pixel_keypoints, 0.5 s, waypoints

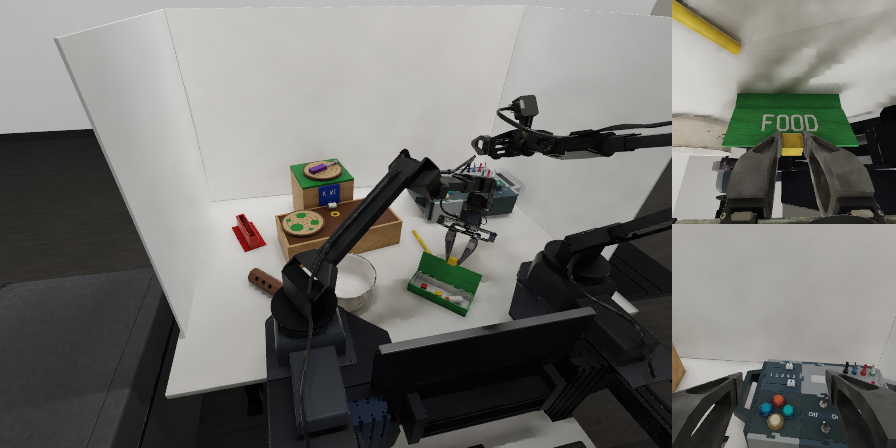R 414 -228 899, -27 -31 91, 96 -16 23, 69. L 310 89 854, -37 93 2, 82 34 -46, 22. Camera 664, 0 -81 -59

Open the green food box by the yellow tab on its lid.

R683383500635379500662375500 L635485513624551506612544501
